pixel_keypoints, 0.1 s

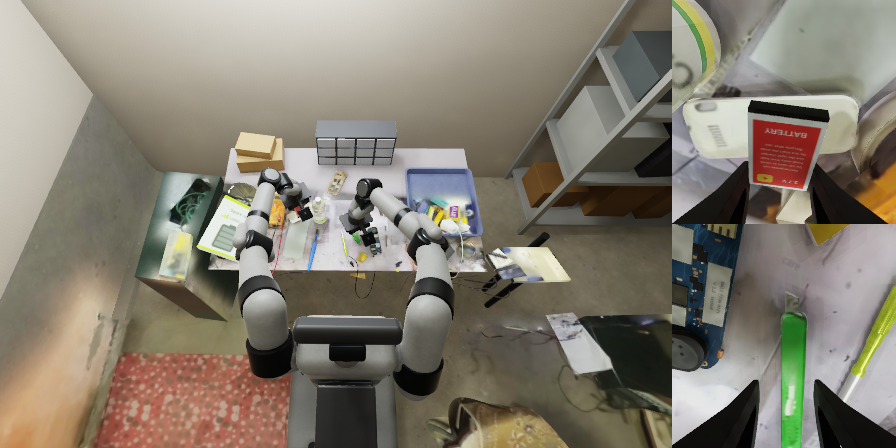R 70 22 1316, 1 46 89, -91 38 -19, 33. L -143 -67 1357, 3 41 91, -88 44 -17, 36. Camera 1205, -1 -46 -89

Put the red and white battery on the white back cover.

R520487504527507504510516503 L459450503457477503468470502
